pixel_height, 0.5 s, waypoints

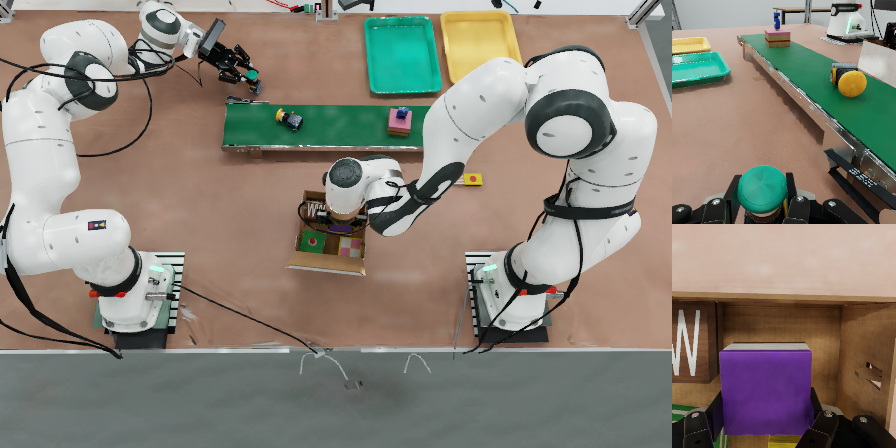R 29 1084 366, 0 100 1, 100 0 -8, 67. L -262 1054 876, 85 43 -31, -35 0 -94, 40. Camera 1124, 1 95 33, 100 -1 0

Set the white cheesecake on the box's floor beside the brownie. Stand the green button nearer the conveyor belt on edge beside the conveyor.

R339228030499503500485 L253077070500500500485
